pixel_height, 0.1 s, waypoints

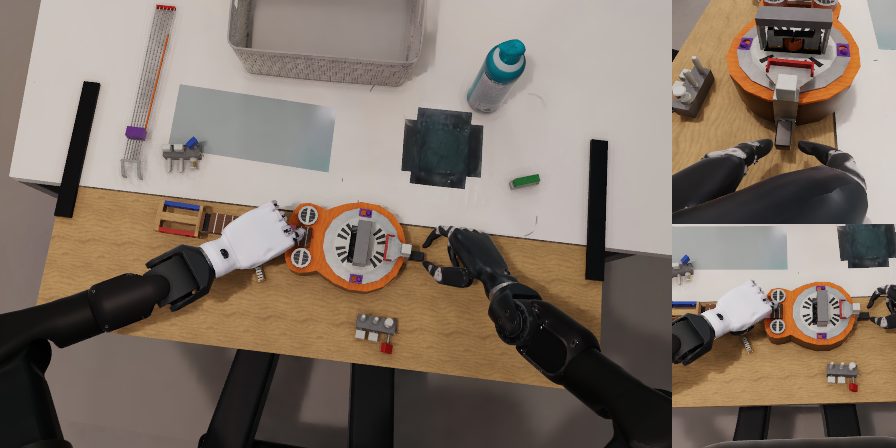R 157 999 152, -74 68 0, 3 2 100, 23, tips -16 96 167, -16 143 177, -33 104 137, -39 104 115, -53 104 115. L -89 975 165, 23 97 -10, 92 -18 36, 56, tips 41 98 150, 42 175 145, 50 116 106, 63 116 91, 86 113 82. Camera 1038, 0 98 20, 100 0 0

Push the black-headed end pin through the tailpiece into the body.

R431255040500501499505t500500500i500499500 L277254037495500506504t500501500i500499500l500500500
